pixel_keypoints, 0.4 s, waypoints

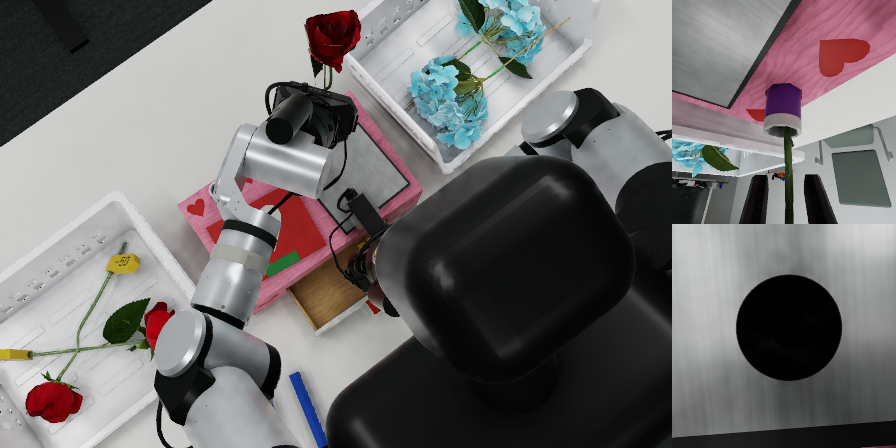R 65 52 1332, -18 -7 98, 82 -56 11, 42. L -17 -188 1237, 23 -44 87, -95 -29 11, 27. Camera 1354, 0 -19 -98

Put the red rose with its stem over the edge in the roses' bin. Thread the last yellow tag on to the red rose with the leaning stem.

R559561506536555507546544504 L468351500482311499494316502
